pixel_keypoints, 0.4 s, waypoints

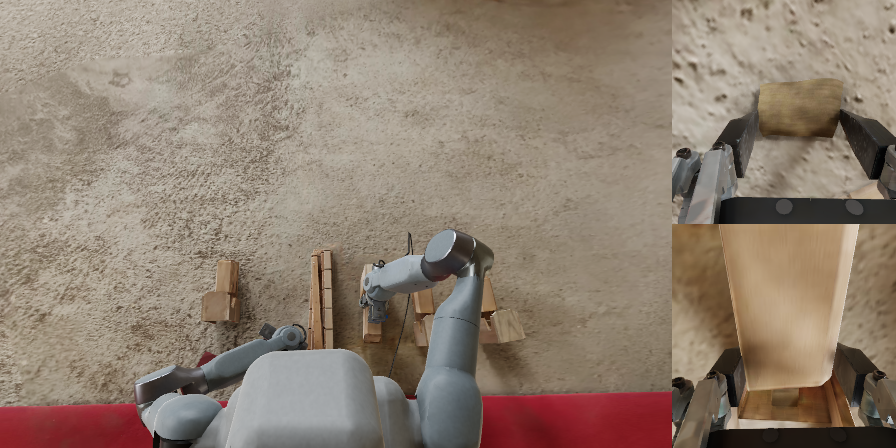R 136 312 1388, 0 43 90, -100 -6 3, 59. L -197 447 1379, -18 33 93, 49 -79 38, 63. Camera 1453, 0 -43 -90

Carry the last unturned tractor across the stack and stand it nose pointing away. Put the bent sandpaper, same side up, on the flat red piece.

R540611487543624489533623488 L449677492452666492442692494
